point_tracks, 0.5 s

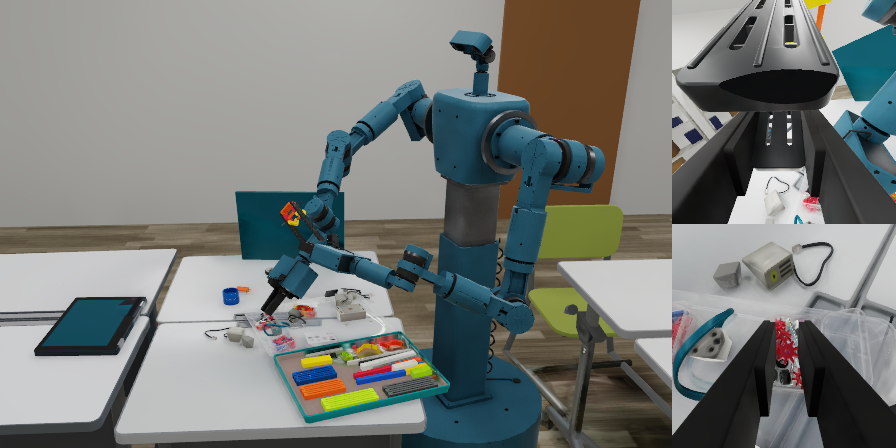R -188 235 1774, -58 79 -22, -58 -21 79, 14. L -74 59 1654, -78 -27 57, 55 14 82, 24. Camera 876, 0 -94 -34
0: (293.7, 274.1, 1.799)
1: (271.2, 311.0, 1.760)
2: (265.1, 307.2, 1.787)
10: (343.7, 261.2, 1.586)
11: (312.2, 247.9, 1.672)
12: (302.2, 246.1, 1.636)

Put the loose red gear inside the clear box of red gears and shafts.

0: (293.5, 276.1, 1.802)
1: (272.2, 313.8, 1.757)
2: (263.6, 308.3, 1.795)
10: (343.7, 261.2, 1.586)
11: (309.6, 247.4, 1.663)
12: (305.0, 246.5, 1.646)
